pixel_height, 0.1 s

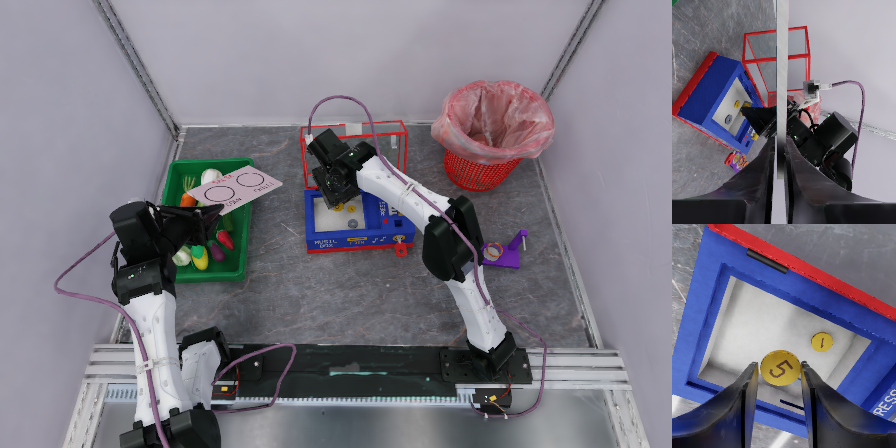R -22 837 540, -22 90 37, 87 1 49, 31. L -267 680 425, 23 42 88, 11 -91 40, 6. Camera 949, -2 87 49, 100 3 0

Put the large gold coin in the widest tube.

R349197152496497496493 L217209269500500500494
